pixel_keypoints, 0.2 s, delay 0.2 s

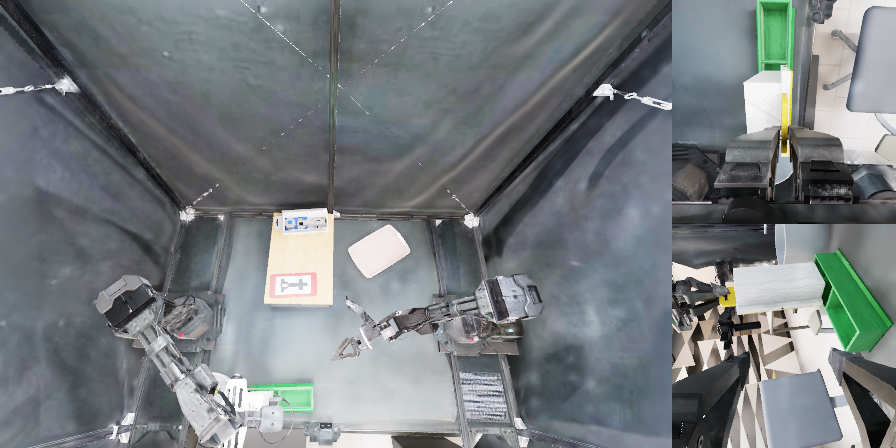R -2 388 877, -89 46 -4, 15 38 91, 61. L -230 470 752, -1 46 89, 4 89 -46, 5. Camera 1135, 3 -44 -90

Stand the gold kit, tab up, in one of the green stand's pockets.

R536670500497700496501699505 L396793510409790512410777507
